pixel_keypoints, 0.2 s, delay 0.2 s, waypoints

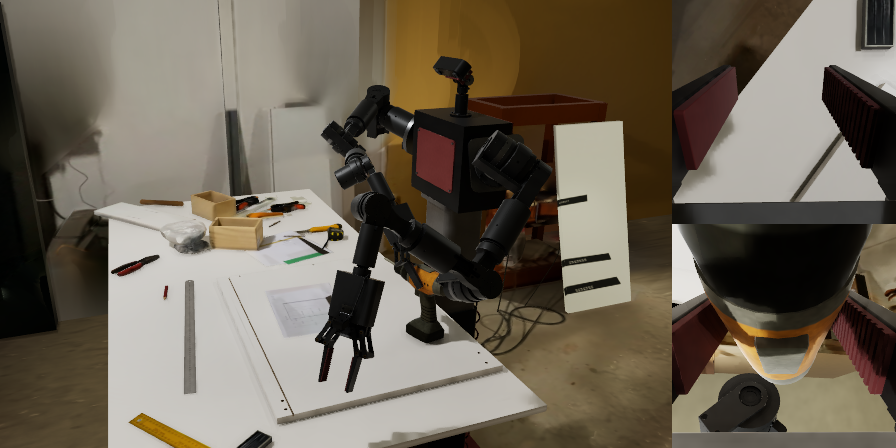R 240 149 1545, 42 87 -25, 79 -22 57, 58. L 1 315 1187, -23 97 -2, -84 -19 51, 54. Camera 851, 0 -94 -34

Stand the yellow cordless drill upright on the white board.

R571524499587586506596581490 L514647500484724502518743499
